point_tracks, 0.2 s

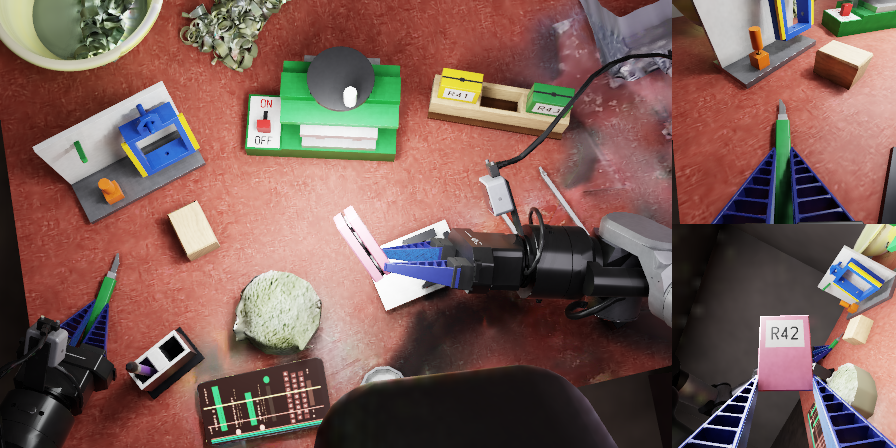R 61 40 973, -99 -9 -14, -12 -24 96, 54. L -316 112 1114, 26 -74 62, 96 28 -6, 15. Camera 1120, 0 -23 -97
0: (487.5, 267.4, 0.990)
1: (394.1, 267.9, 0.938)
2: (383.0, 250.0, 1.009)
10: (56.6, 385.4, 1.039)
11: (111.1, 311.9, 1.113)
12: (86.1, 304.1, 1.115)

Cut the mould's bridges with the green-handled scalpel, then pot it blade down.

0: (486.9, 247.7, 0.989)
1: (388.1, 255.7, 0.964)
2: (384.3, 242.4, 0.994)
10: (56.9, 385.2, 1.039)
11: (106.0, 310.0, 1.114)
12: (91.9, 305.7, 1.115)
